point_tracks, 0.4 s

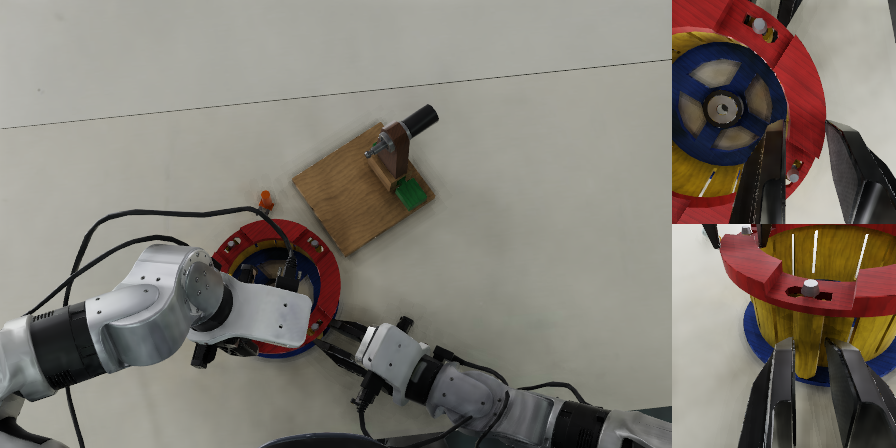R -12 118 884, -86 -36 35, 45 -86 24, 15. L -79 116 839, 31 39 87, -20 92 -35, 21. Camera 919, 0 -26 -97
0: (425.9, 382.6, 0.842)
1: (317.0, 349.4, 0.880)
2: (331.7, 320.5, 0.888)
10: (205.0, 302.0, 0.735)
11: (253.3, 358.6, 0.832)
12: (262.5, 319.8, 0.846)

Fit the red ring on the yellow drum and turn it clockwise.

0: (430.3, 377.0, 0.842)
1: (324.5, 338.2, 0.883)
2: (333.0, 321.5, 0.888)
10: (199.0, 294.5, 0.737)
11: (245.8, 346.4, 0.836)
12: (252.8, 328.1, 0.843)
